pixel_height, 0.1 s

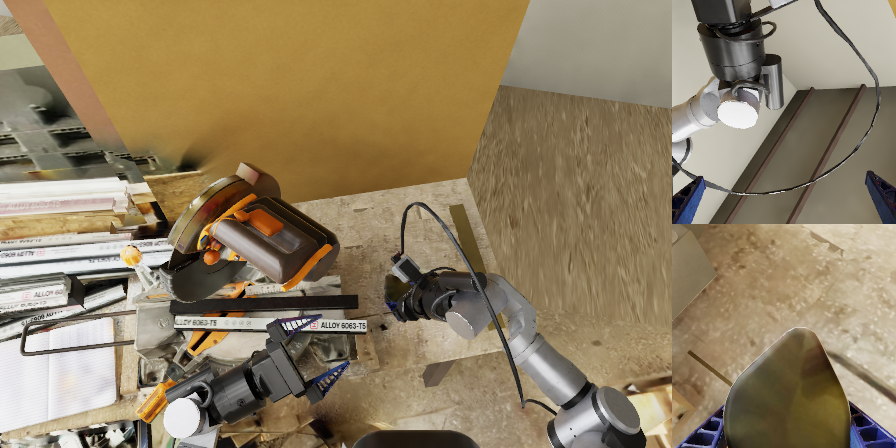R 133 1118 454, -48 76 43, 69 2 73, 67. L -16 922 282, 87 -18 46, -47 -59 65, 103. Camera 1196, -1 87 50, 100 1 0

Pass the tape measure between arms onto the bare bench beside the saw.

R398296054499501497484 L331341274500500500501
